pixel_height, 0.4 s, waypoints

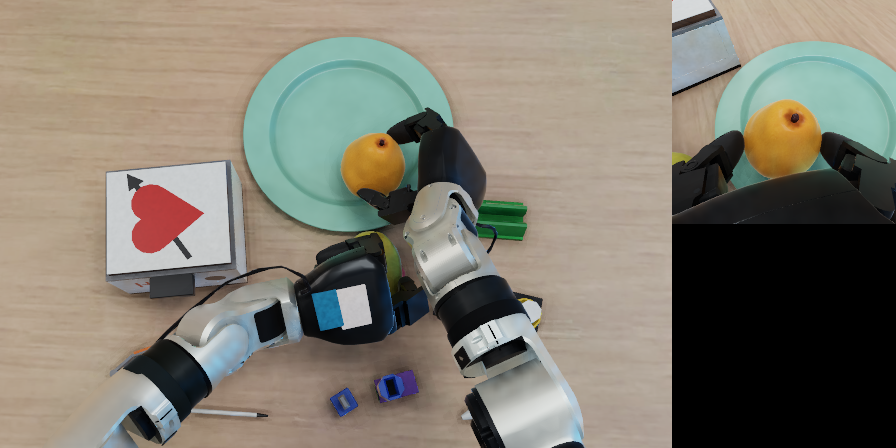R 37 673 256, -68 68 28, 42 5 91, 63, tips -11 43 136, -13 116 130, -46 39 61. L 28 687 128, 25 85 46, 97 -20 -17, 50, tips 6 55 126, 6 114 132, 44 45 57. Camera 728, -2 96 27, 100 2 0

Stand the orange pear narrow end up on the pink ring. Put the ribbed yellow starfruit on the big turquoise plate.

R385149091501500499479i500500500 L378278075500500499488i500499500
